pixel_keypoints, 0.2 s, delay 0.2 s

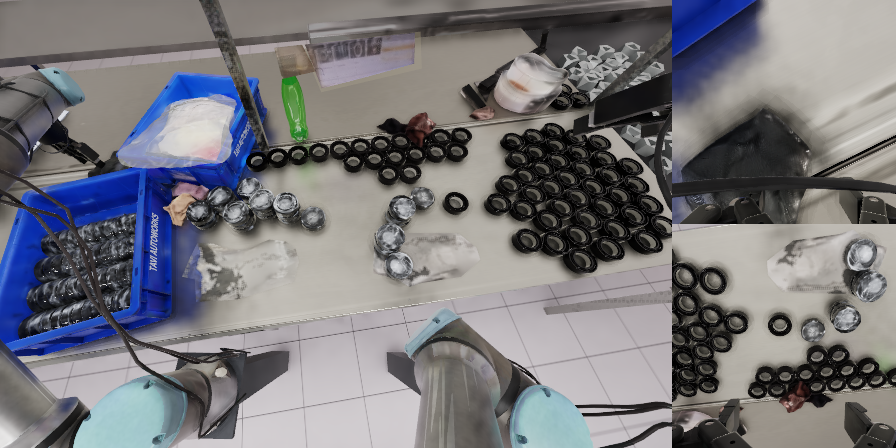R 365 -127 314, -1 -5 100, -100 -1 -1, 87. L -816 -206 785, 1 43 90, -96 -26 13, 64. Camera 651, -1 -43 -90

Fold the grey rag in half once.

L223369508253408504268413509
